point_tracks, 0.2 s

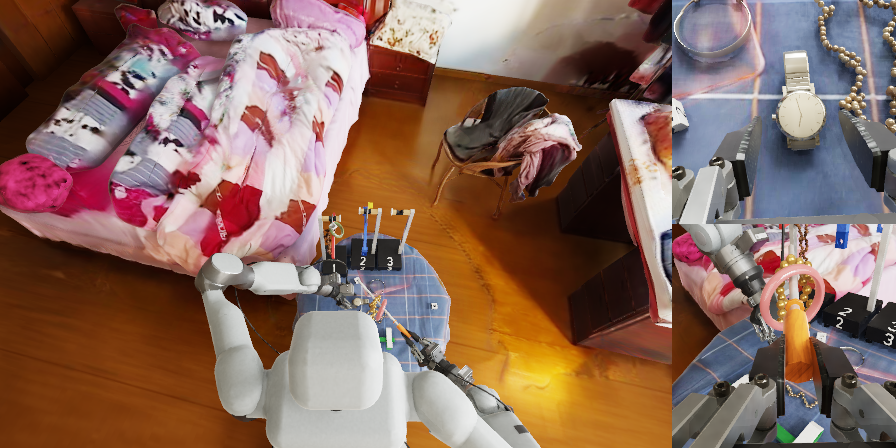R 235 370 1194, -61 -49 62, 78 -51 37, 18. L 79 322 1474, 60 41 69, 4 84 -54, 50. Camera 1442, -1 -53 -84
0: (432.9, 358.9, 1.120)
1: (401.2, 336.6, 1.187)
2: (409.1, 329.6, 1.201)
10: (337.9, 292.9, 1.392)
11: (355.5, 309.0, 1.455)
12: (354.4, 293.0, 1.493)

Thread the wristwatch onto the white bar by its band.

0: (432.9, 358.9, 1.120)
1: (403.1, 334.8, 1.190)
2: (407.3, 331.2, 1.197)
10: (339.2, 293.3, 1.396)
11: (356.8, 309.3, 1.459)
12: (355.6, 293.3, 1.497)
